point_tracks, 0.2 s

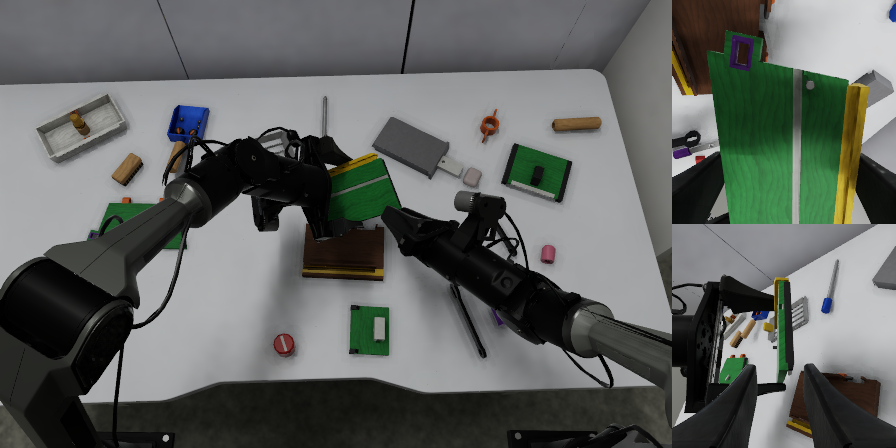R 88 -10 751, -63 -52 57, 65 4 76, 31. L 16 -46 805, 63 6 77, -14 -97 19, 91. Camera 853, -1 -40 -92
0: (466.6, 265.4, 0.682)
1: (389.1, 215.6, 0.732)
2: (409.7, 217.3, 0.770)
10: (290.5, 183.5, 0.712)
11: (341.5, 157.7, 0.816)
12: (352.4, 229.4, 0.794)

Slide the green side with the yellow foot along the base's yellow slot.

0: (463.2, 265.2, 0.682)
1: (385.2, 215.5, 0.729)
2: (405.5, 216.6, 0.768)
10: (289.2, 176.5, 0.706)
11: (343.1, 162.2, 0.804)
12: (350.4, 207.4, 0.793)
